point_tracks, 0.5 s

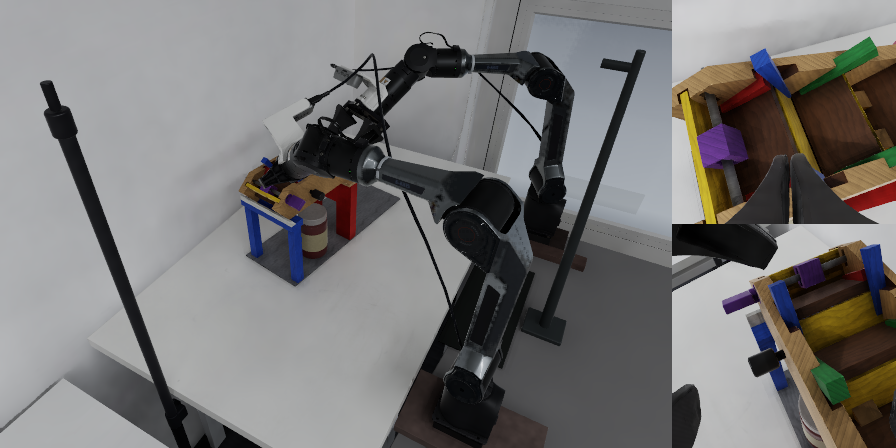R 13 -171 973, -69 72 1, -46 -45 76, 88. L -90 -107 913, -28 1 96, 81 -53 25, 0. Camera 775, 0 -78 -63
0: (383.2, 98.0, 0.972)
1: (355.5, 149.4, 0.932)
2: (330.5, 132.4, 1.014)
10: (302.5, 159.4, 0.798)
11: (293.3, 165.6, 0.916)
12: (284.6, 170.9, 0.911)

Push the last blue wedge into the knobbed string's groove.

0: (383.2, 98.0, 0.972)
1: (355.4, 149.4, 0.932)
2: (330.5, 132.4, 1.014)
10: (301.0, 160.3, 0.800)
11: (292.1, 167.4, 0.918)
12: (283.2, 172.3, 0.912)
